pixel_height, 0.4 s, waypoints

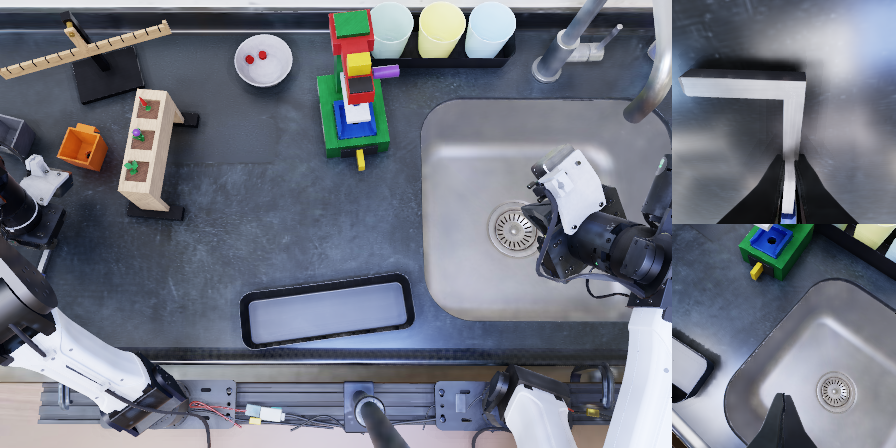R 236 648 175, -37 80 47, 79 0 61, 0. L -463 871 187, -5 98 -21, 98 1 -20, 8. Camera 885, 0 97 24, 100 0 0

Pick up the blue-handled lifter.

R531213237500500500500 L035236054500500500492
